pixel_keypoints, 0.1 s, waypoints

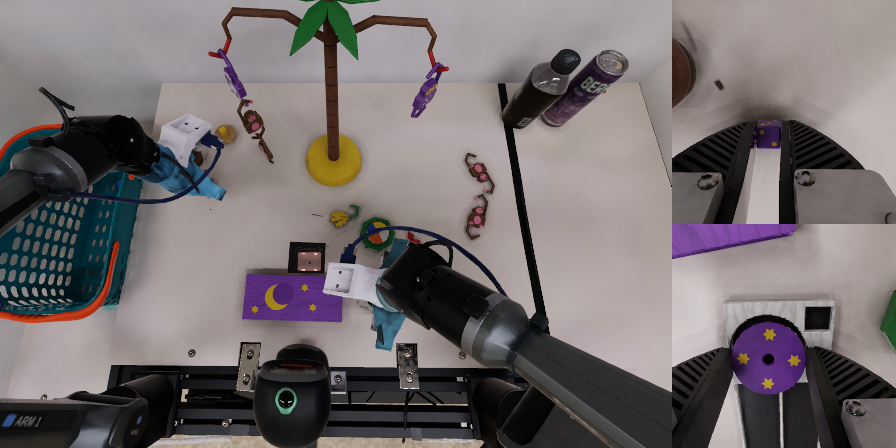R 86 126 547, 2 28 96, 19 -94 27, 49. L -259 -71 610, 8 12 99, 90 42 -13, 15. Camera 583, -1 -28 -96

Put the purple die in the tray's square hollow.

R559597501545631502550578499 L334419500378451500365443499
